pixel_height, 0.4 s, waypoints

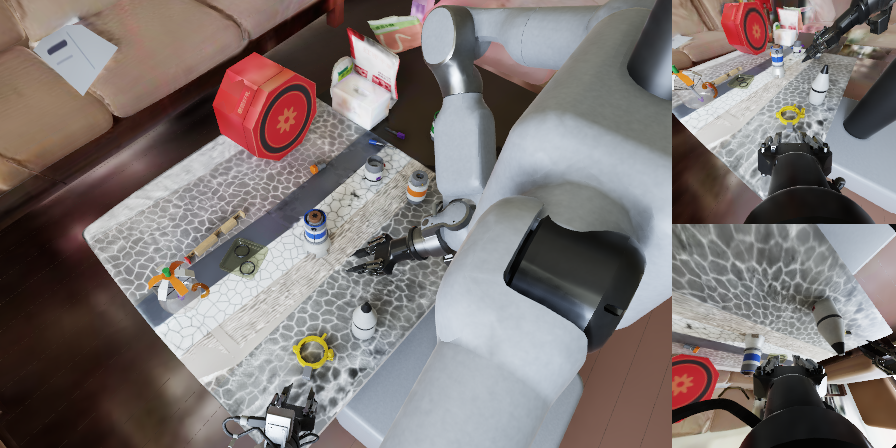R 35 875 506, -76 64 11, -15 0 -99, 30. L -69 936 245, 12 70 70, 98 0 -18, 39. Camera 992, 0 82 58, 100 0 0

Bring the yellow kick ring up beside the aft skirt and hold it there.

R350264117500500500499 L307373015499501500499
